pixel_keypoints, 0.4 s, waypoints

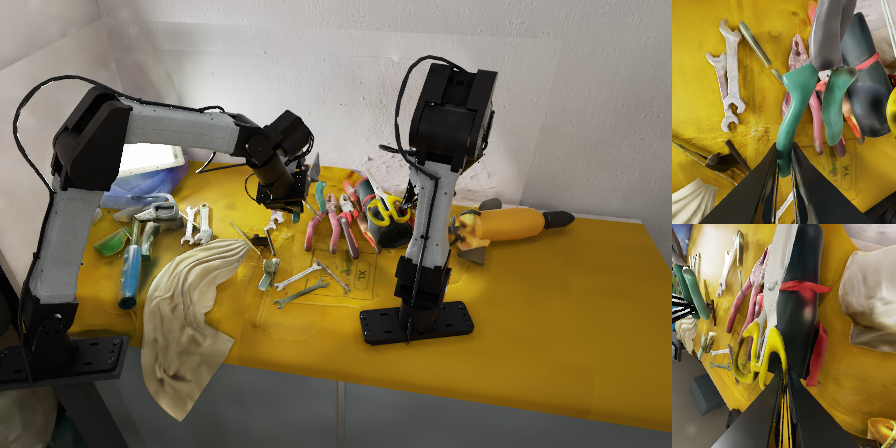R 152 -43 1029, -55 55 63, 79 11 60, 6. L -85 -34 1026, 27 46 84, 96 -7 -27, 16. Camera 696, 0 -78 -62

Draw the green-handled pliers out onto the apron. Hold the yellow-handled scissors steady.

R609418500567469502574471498 L400406518426465509417469501
